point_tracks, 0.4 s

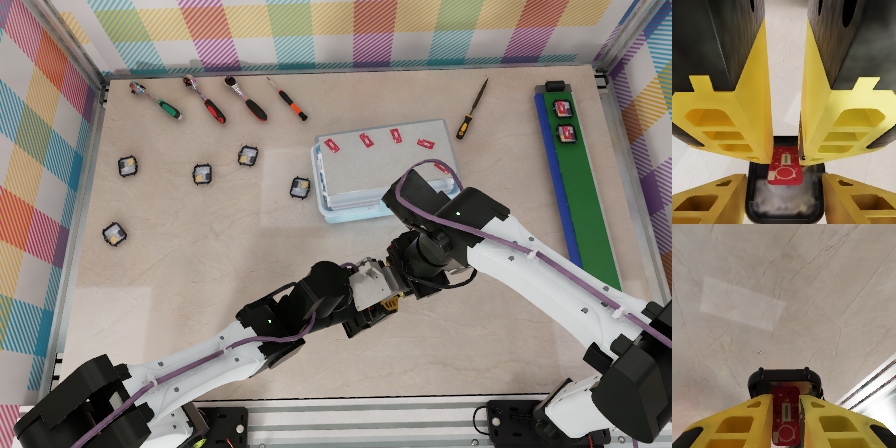R 106 95 791, -26 45 85, 39 86 -34, 13. L 82 108 799, 79 -14 60, 41 85 -34, 37. Camera 902, -2 -36 -93
0: (431.4, 252.1, 0.689)
1: (396.0, 272.6, 0.797)
2: (404.7, 290.4, 0.786)
10: (327.9, 306.6, 0.727)
11: (393.0, 304.5, 0.789)
12: (378.0, 274.1, 0.808)

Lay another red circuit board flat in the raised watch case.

0: (434.4, 248.2, 0.683)
1: (398.1, 271.8, 0.790)
2: (411.4, 297.4, 0.770)
10: (327.9, 306.6, 0.727)
11: (388.1, 294.5, 0.795)
12: (382.8, 283.8, 0.802)
